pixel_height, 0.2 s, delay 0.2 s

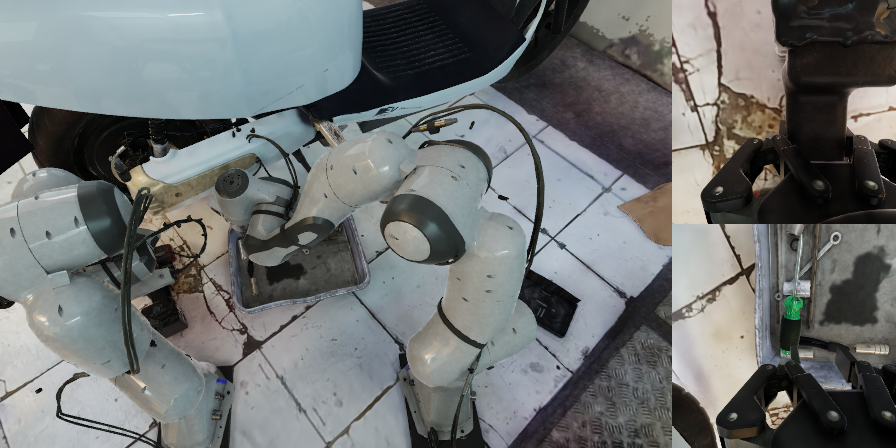R -227 987 538, -6 98 18, 22 18 -96, 47. L -503 1093 420, 6 99 -10, -89 1 -46, 57. Camera 1113, 0 86 51, 100 0 0

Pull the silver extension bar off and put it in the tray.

R255237126500500500499 L158286043503499502459
